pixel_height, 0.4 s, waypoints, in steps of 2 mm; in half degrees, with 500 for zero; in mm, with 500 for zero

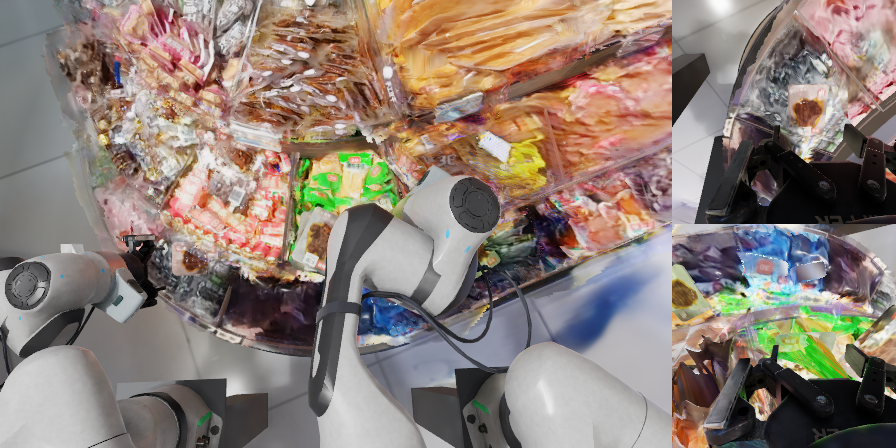R 84 892 238, -23 96 14, -95 -19 -24, 81. L -366 1038 209, 22 94 26, -4 -26 96, 78. Camera 1852, 0 96 28, 100 0 0

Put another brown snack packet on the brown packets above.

R383235476502501497501 L161268407500500500499
